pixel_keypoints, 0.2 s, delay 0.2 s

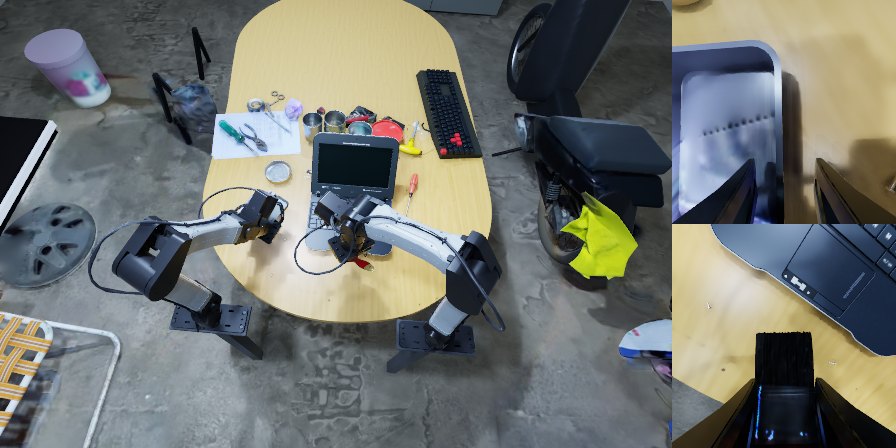R 32 79 939, -7 40 91, 86 -43 26, 39. L -210 1 1081, 6 -5 100, 83 55 -2, 39. Camera 987, 2 -47 -88

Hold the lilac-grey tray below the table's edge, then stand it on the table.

R517519500508546505515541495 L421503502440505501426493501
